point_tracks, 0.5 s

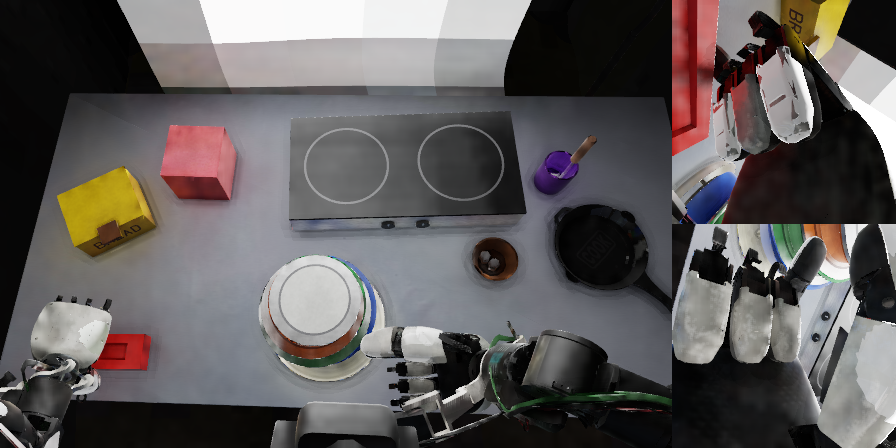R 46 154 631, -74 -53 41, -16 -45 -88, 22, tips 44 96 66, 46 47 71, 26 75 5, 39 74 -10, 51 73 -28. L -386 202 807, 4 36 93, 1 -93 36, 53, tips 17 -111 79, 18 -32 81, 18 -73 13, 35 -73 3, 51 -72 -7. Camera 870, -4 -36 -93
0: (453.9, 414.8, 0.583)
1: (374.7, 352.3, 0.650)
2: (371.4, 344.4, 0.613)
3: (0.044, 0.096, 0.066)
4: (0.046, 0.047, 0.071)
5: (0.026, 0.075, 0.005)
6: (0.039, 0.074, -0.010)
7: (0.051, 0.073, -0.028)
10: (50.6, 339.8, 0.696)
11: (97.0, 328.1, 0.821)
12: (88.4, 375.2, 0.794)
13: (0.017, -0.111, 0.079)
14: (0.018, -0.032, 0.081)
15: (0.018, -0.073, 0.013)
16: (0.035, -0.073, 0.003)
17: (0.051, -0.072, -0.007)

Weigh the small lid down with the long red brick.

0: (478.7, 397.9, 0.588)
1: (409.9, 325.6, 0.663)
2: (409.6, 314.1, 0.620)
10: (71.4, 307.9, 0.668)
11: (102.0, 316.1, 0.784)
12: (97.4, 335.6, 0.772)
